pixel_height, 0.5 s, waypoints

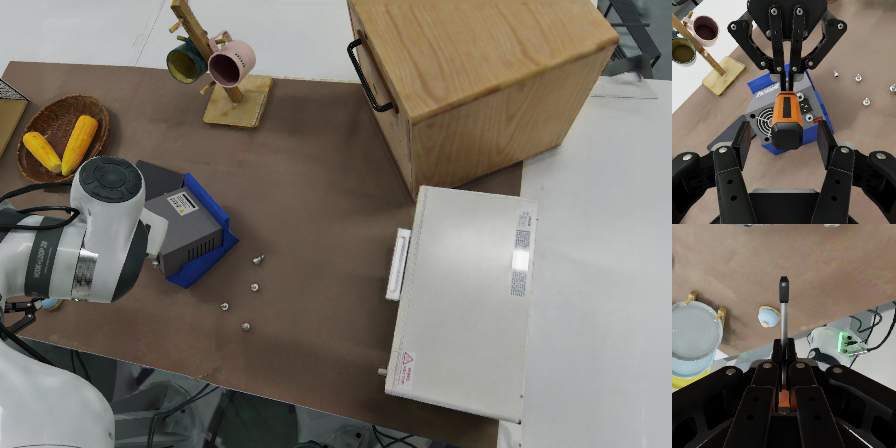R -573 679 233, -64 77 -2, 45 35 -82, 5. L -637 633 182, 62 53 58, 45 37 -81, 61. Camera 924, -17 92 35, 98 18 0

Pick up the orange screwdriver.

R099254246500500500495 L060271280499501500499
